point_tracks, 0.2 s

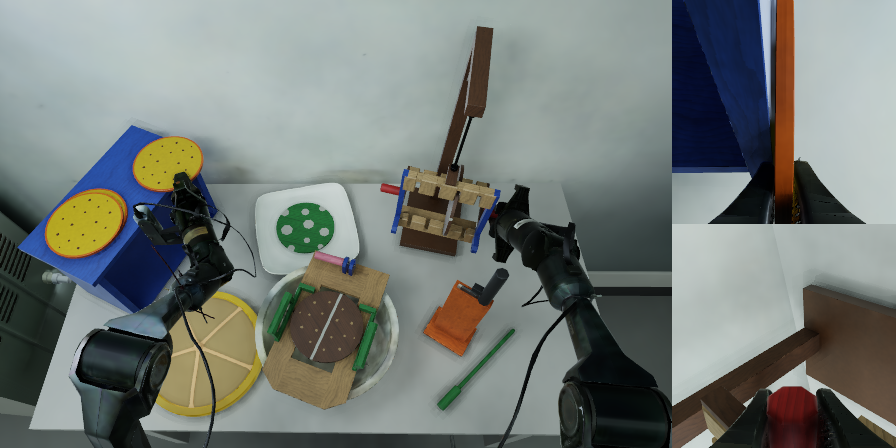R 317 -20 885, -2 -29 96, -21 94 28, 17. L -304 -85 890, -39 -78 48, -1 -52 -85, 6. Camera 944, -2 -51 -86
0: (522.9, 232.2, 0.770)
1: (500.5, 204.7, 0.880)
2: (494.7, 222.5, 0.890)
10: (197.0, 228.7, 0.832)
11: (180.3, 176.8, 0.879)
12: (184.2, 184.6, 0.901)

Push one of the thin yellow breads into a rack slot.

0: (522.9, 232.2, 0.770)
1: (499.1, 208.9, 0.882)
2: (495.9, 218.5, 0.888)
10: (195.6, 229.9, 0.801)
11: (183.3, 175.3, 0.851)
12: (186.0, 181.7, 0.868)
